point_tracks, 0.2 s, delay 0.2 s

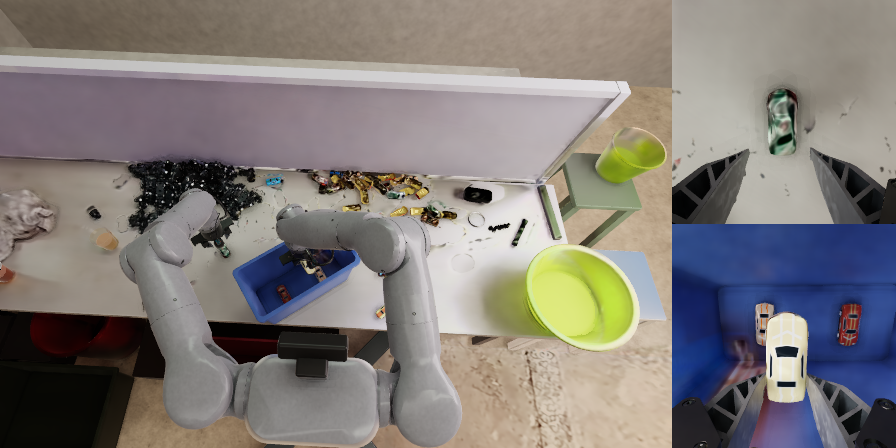R -99 111 1143, -2 43 90, -85 47 -24, 30. L -409 57 1274, -4 41 91, -82 51 -26, 50. Camera 1224, 1 -44 -90
0: (301.8, 244.9, 1.035)
1: (311.2, 255.5, 1.149)
2: (297.3, 263.4, 1.137)
10: (208.7, 226.5, 1.165)
11: (209.2, 245.8, 1.265)
12: (227.4, 235.2, 1.284)

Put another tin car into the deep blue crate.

0: (303.2, 257.8, 1.116)
1: (308.2, 269.1, 1.226)
2: (303.0, 272.2, 1.222)
10: (209.1, 226.2, 1.165)
11: (209.5, 245.5, 1.265)
12: (227.8, 234.9, 1.283)
